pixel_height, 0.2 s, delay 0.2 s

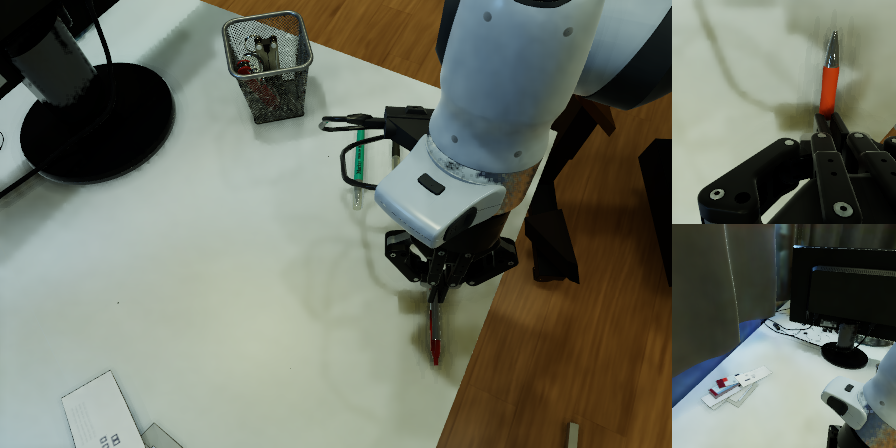R 110 518 186, -3 98 -21, 100 1 -8, 8. Camera 544, 0 89 46, 100 0 0

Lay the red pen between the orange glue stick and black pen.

R444217069501499499492
